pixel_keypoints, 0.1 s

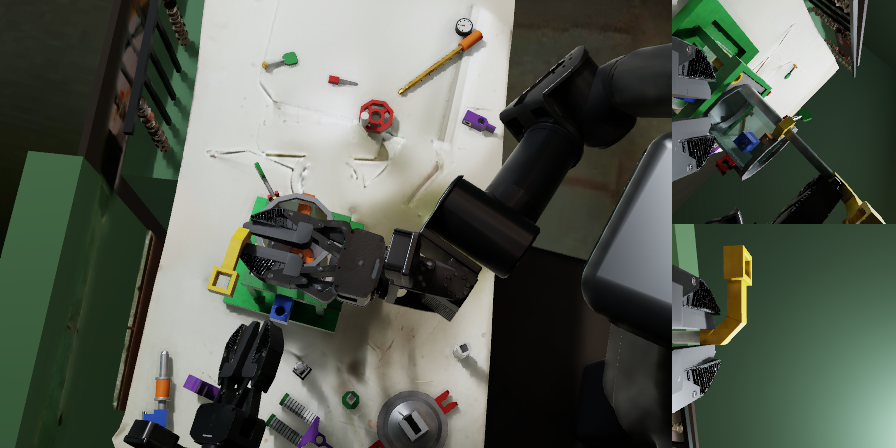R -103 18 862, -96 -26 9, 27 -92 29, 14. L -104 145 966, 25 -86 45, 72 -14 -68, 17. Camera 1105, 0 -30 -96

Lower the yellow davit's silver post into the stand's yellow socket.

R510562504414536507419512502 L396788500434658498415660502
